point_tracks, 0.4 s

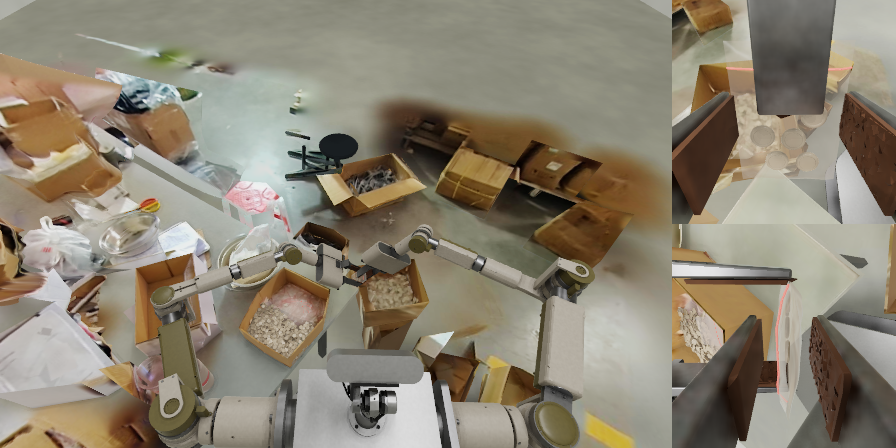R 99 185 1217, -59 53 61, 81 36 46, 25. L 77 192 1225, 81 37 47, 2 77 -64, 56. Camera 1197, 2 -64 -77
0: (385.4, 259.4, 1.143)
1: (358.4, 272.8, 1.206)
2: (367.8, 276.4, 1.227)
10: (330.4, 266.2, 1.170)
11: (357.6, 285.4, 1.201)
12: (356.4, 267.5, 1.250)

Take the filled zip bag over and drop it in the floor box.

0: (384.9, 259.8, 1.145)
1: (360.5, 274.1, 1.214)
2: (364.8, 275.7, 1.223)
10: (330.4, 266.2, 1.170)
11: (357.6, 285.1, 1.202)
12: (356.4, 267.8, 1.249)
